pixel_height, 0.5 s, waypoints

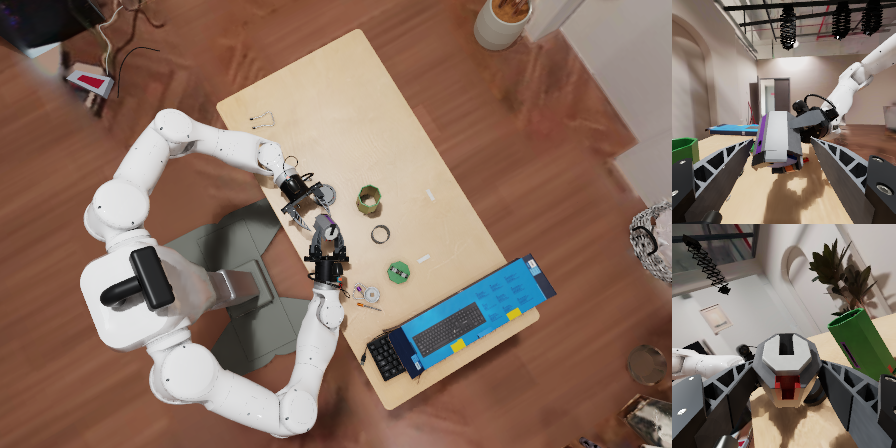R -27 1265 160, 3 -11 99, 84 54 3, 60. L -49 1263 186, 60 -10 -79, -80 0 -60, 71. Camera 1407, 0 99 14, 100 0 0

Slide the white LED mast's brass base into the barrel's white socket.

R330228093444508462486 L311200118528472557501
